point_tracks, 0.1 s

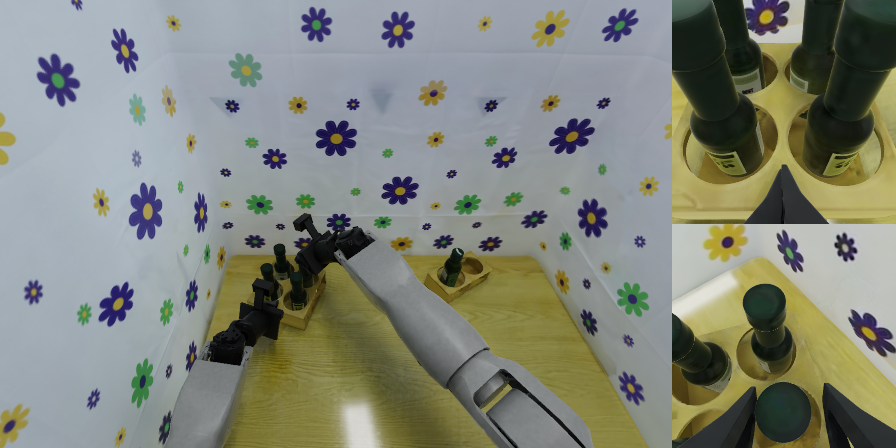R -87 84 883, -61 17 77, 61 -53 59, 41. L -155 209 858, 29 -21 93, 94 23 -24, 0. Base. Camera 808, 0 -74 -67
0: (330.5, 250.9, 0.791)
1: (295.7, 262.4, 0.865)
2: (310.9, 249.0, 0.902)
10: (251.5, 328.4, 0.746)
11: (279.4, 306.0, 0.855)
12: (272.4, 303.7, 0.860)
base: (0.000, 0.000, 0.000)

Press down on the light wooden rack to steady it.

0: (336.8, 249.1, 0.768)
1: (300.3, 261.1, 0.842)
2: (315.7, 247.3, 0.879)
10: (250.3, 327.9, 0.729)
11: (278.9, 307.1, 0.840)
12: (271.8, 304.8, 0.844)
